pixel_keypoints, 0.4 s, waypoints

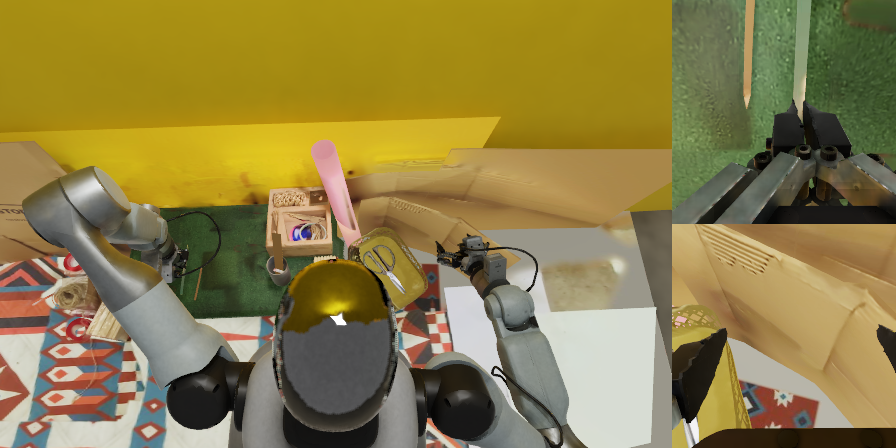R 334 41 1164, -20 -50 85, 97 -22 10, 92. L -461 131 1219, -2 38 92, -100 1 -3, 4. Camera 1232, 2 -38 -92

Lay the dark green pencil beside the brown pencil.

L334554514346571513351571513
